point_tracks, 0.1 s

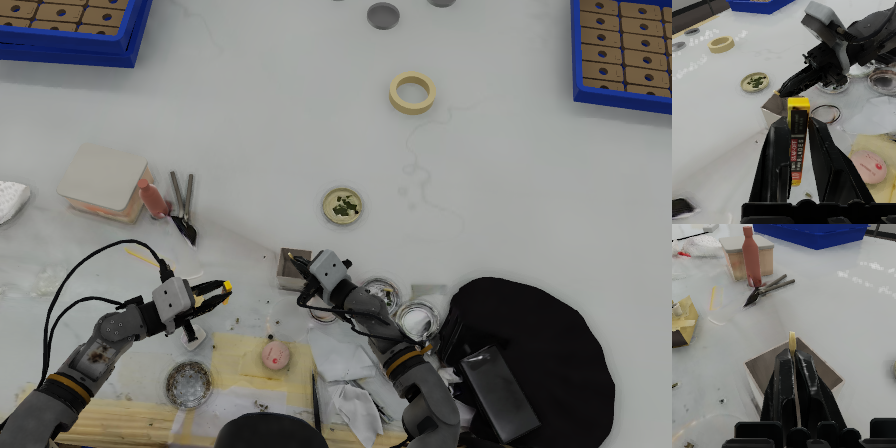R -70 68 1003, -73 -45 51, 65 -68 33, 2. L -181 105 889, 81 -31 50, 46 86 -23, 13. Camera 1030, 2 -42 -91
0: (346.7, 296.2, 0.942)
1: (292.9, 266.3, 1.000)
2: (301.3, 257.5, 1.007)
10: (149.2, 319.6, 0.829)
11: (227.1, 299.1, 0.885)
12: (218.4, 280.8, 0.892)

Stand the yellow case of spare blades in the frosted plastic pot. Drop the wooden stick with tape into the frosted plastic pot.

0: (346.7, 296.2, 0.942)
1: (293.3, 265.9, 1.000)
2: (300.8, 258.0, 1.007)
10: (152.6, 320.8, 0.827)
11: (230.0, 298.5, 0.882)
12: (222.8, 283.3, 0.888)
